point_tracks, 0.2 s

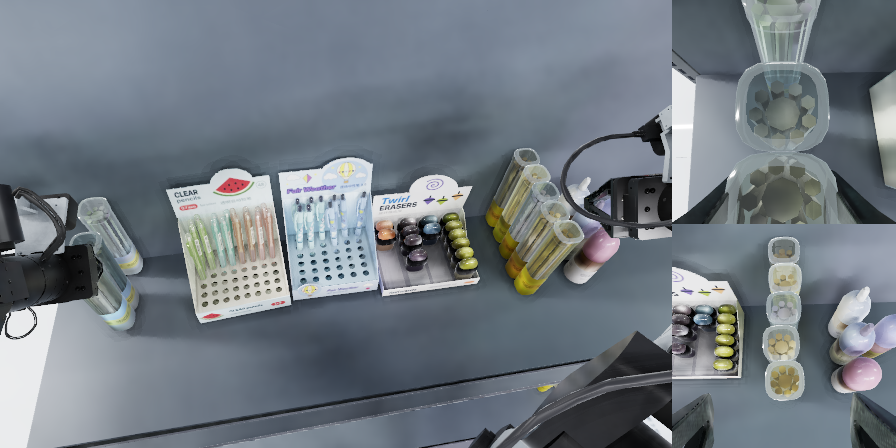R 353 -30 553, -13 -12 98, 99 -10 12, 68. L -356 64 614, -11 1 99, 99 -12 11, 42. Camera 708, 0 -59 -81
0: (711.4, 207.9, 0.435)
1: (586.1, 203.6, 0.548)
2: (650.5, 196.9, 0.558)
10: (29.6, 280.1, 0.495)
11: (102.8, 267.2, 0.618)
12: (56.2, 273.0, 0.611)

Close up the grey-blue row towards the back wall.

0: (711.2, 207.8, 0.435)
1: (586.0, 203.6, 0.548)
2: (650.6, 196.9, 0.558)
10: (33.2, 263.6, 0.503)
11: (88.3, 252.5, 0.623)
12: (73.3, 254.4, 0.621)
